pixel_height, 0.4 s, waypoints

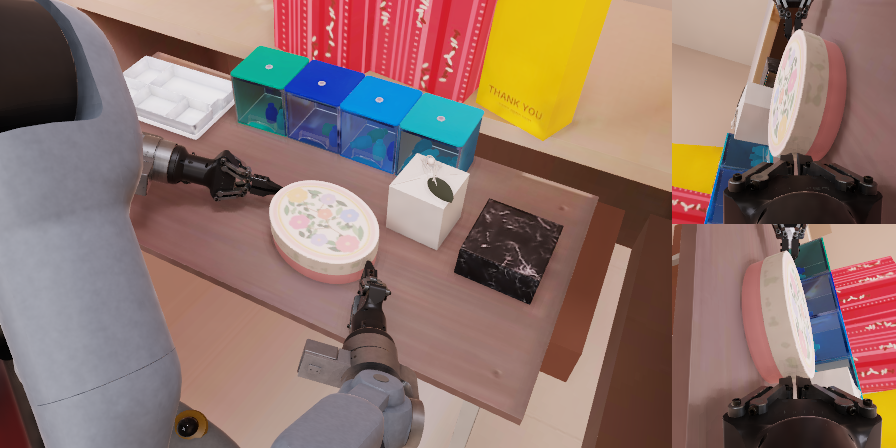R 51 742 608, 4 24 97, 26 -94 22, 5. L -101 740 782, 97 24 -10, -25 94 -22, 6. Camera 782, 0 73 69, 100 0 0

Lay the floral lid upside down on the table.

R361261045501498501500 L283194047498502499499
